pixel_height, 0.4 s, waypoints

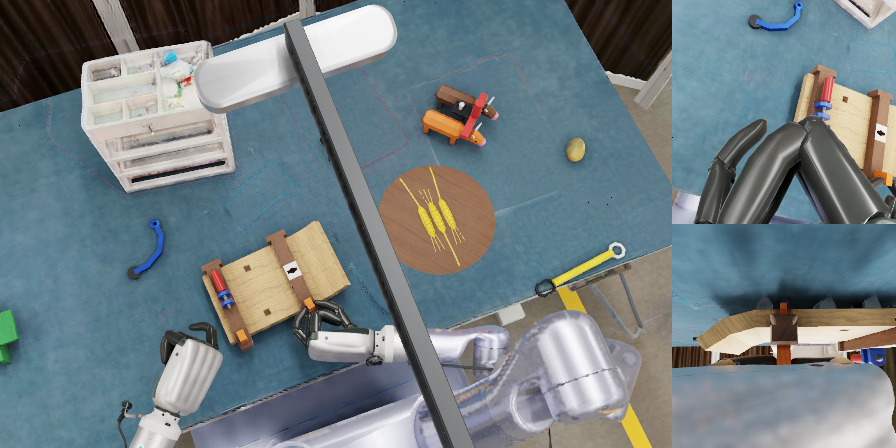R -44 1193 302, -42 49 77, -88 -2 -47, 11, tips -11 99 106, -30 107 138, -31 74 86, -43 74 67, -58 71 57. L -236 1111 233, -16 79 60, 72 -32 61, 27, tips 20 96 117, 44 114 141, 34 77 77, 47 83 63, 62 81 51. Camera 1262, 0 94 35, 100 0 0

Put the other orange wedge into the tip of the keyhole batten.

R310305067499500499513t499500502i499504502m500500500 L184335150500500500504i500500500
